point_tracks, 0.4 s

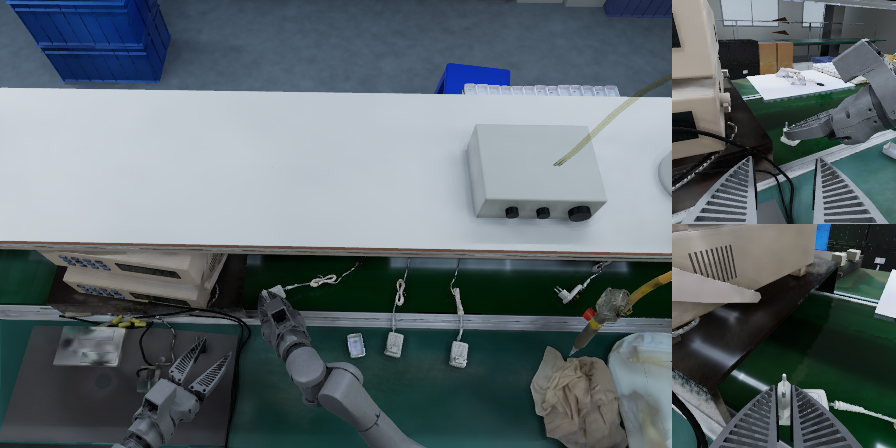R -180 192 1256, -40 -37 84, 88 -43 23, 13. L -281 294 1117, 43 -56 71, 89 41 -22, 61. Camera 1278, 0 -46 -89
0: (280.8, 323.0, 1.155)
1: (261.0, 300.9, 1.252)
2: (272.6, 295.0, 1.260)
10: (180.1, 393.3, 1.032)
11: (229.0, 359.6, 1.109)
12: (199.9, 343.3, 1.126)

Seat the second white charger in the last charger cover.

0: (313.8, 326.1, 1.150)
1: (285.1, 310.2, 1.239)
2: (290.7, 304.7, 1.246)
10: (180.1, 393.3, 1.032)
11: (229.3, 359.7, 1.108)
12: (199.6, 343.1, 1.126)
